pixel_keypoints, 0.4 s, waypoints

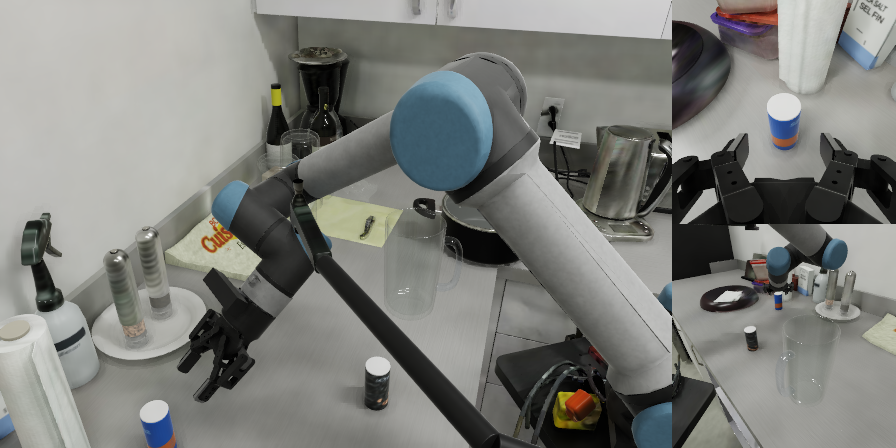R -221 242 846, -64 77 -4, -55 -42 72, 64. Camera 754, 0 -86 -51

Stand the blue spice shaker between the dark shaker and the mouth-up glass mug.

R391675498350793496332736500
